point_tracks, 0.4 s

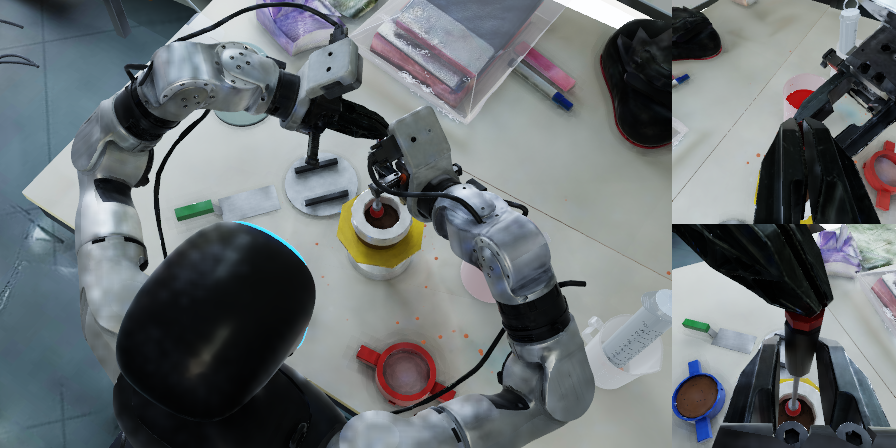R 55 -83 806, -47 -49 73, 85 -47 24, 17. L 50 -105 771, 90 26 36, -7 89 -46, 0. Camera 927, 0 -45 -89
0: (444.7, 200.6, 0.718)
1: (370.4, 159.9, 0.801)
2: (396.8, 145.8, 0.810)
10: (281.4, 93.8, 0.728)
11: (381.0, 136.5, 0.767)
12: (381.8, 121.6, 0.776)

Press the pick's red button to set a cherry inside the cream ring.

0: (446.3, 196.0, 0.709)
1: (377.1, 151.9, 0.794)
2: (391.6, 144.1, 0.799)
10: (264.6, 81.0, 0.702)
11: (368.5, 126.0, 0.740)
12: (369.6, 110.5, 0.749)
